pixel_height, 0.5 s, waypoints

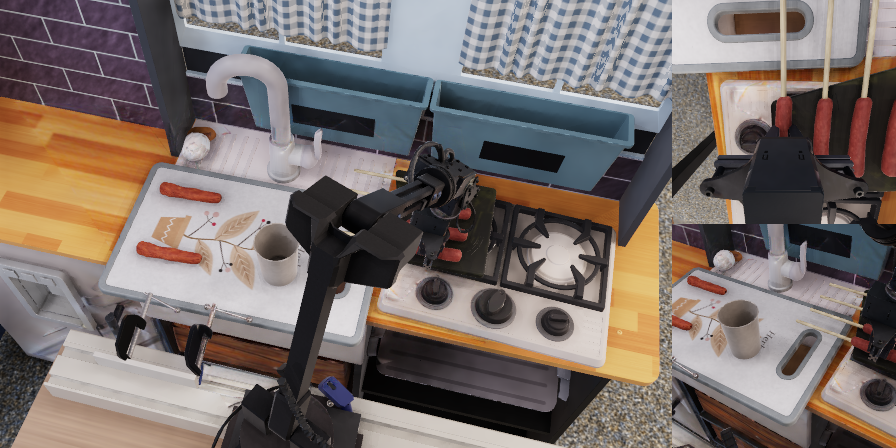R 135 826 506, -8 100 1, 26 1 97, 11. Camera 878, 1 84 55, 100 -1 0

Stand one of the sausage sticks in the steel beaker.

R415195143509474440495
